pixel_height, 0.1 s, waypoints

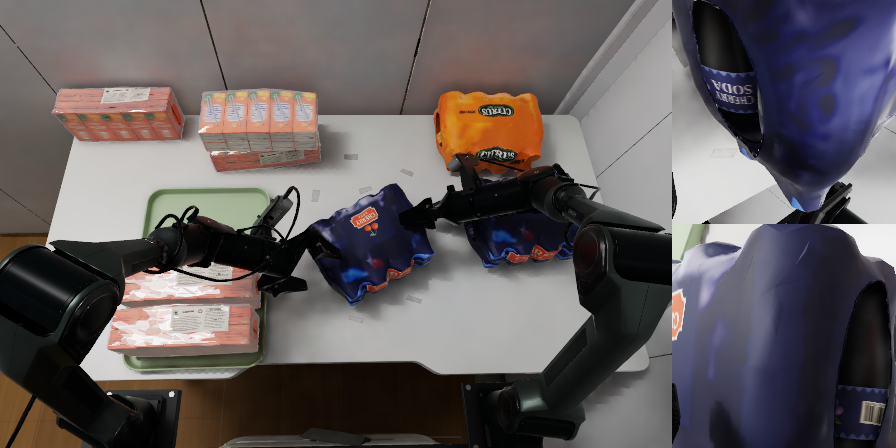R 176 765 358, -77 63 9, 60 66 45, 100. L -14 758 243, 77 63 1, 59 -73 35, 99. Camera 862, 2 92 40, 100 -2 0

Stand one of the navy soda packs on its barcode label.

R418213099500501500500 L322266100502498499501
